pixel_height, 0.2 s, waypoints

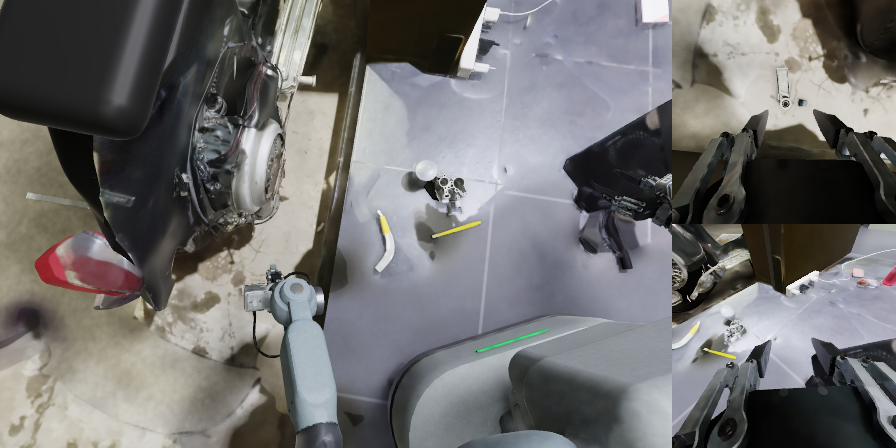R 598 893 262, -44 59 68, 83 -1 56, 59. L -182 1129 28, -31 94 11, -4 -13 99, 63. Camera 1284, 0 98 18, 100 0 0

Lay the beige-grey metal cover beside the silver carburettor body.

R607179391500500500501 L267289123496496499501
